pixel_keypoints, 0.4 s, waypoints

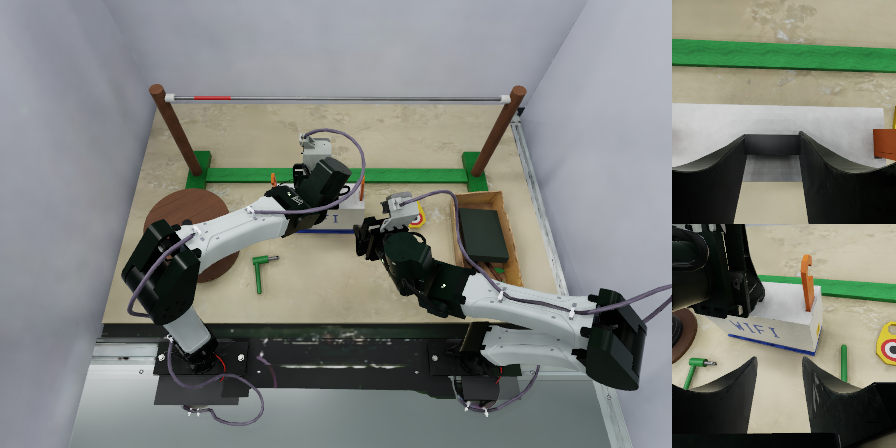R 64 3 868, -36 -68 64, 92 -16 35, 40. L -42 -77 963, 2 -45 89, 100 0 -2, 46. Camera 957, 1 -48 -88

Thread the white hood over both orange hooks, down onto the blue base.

R555565500516506499543499501 L479490528485459526478458525
